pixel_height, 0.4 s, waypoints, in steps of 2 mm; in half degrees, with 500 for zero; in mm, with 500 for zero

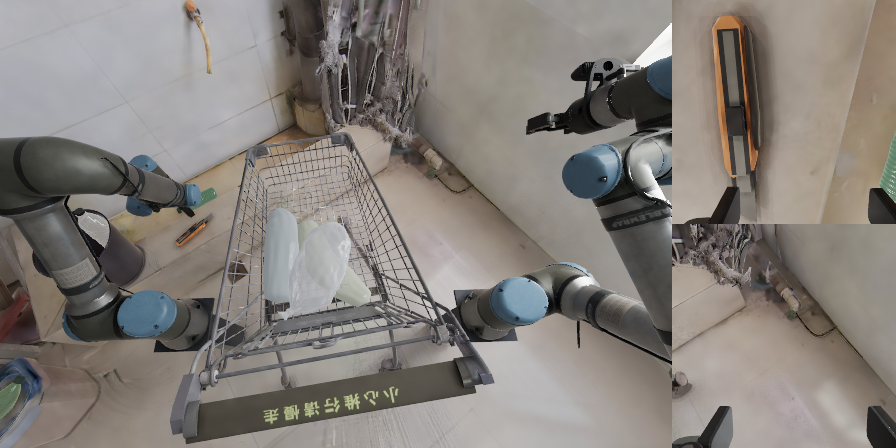R 508 587 536, 0 87 49, 100 0 0, 87. L -647 1109 611, 0 100 0, -72 0 70, 84. Camera 1429, -2 90 44, 100 2 0

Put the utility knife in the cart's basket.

R546130421500500500501 L188217168500499500499
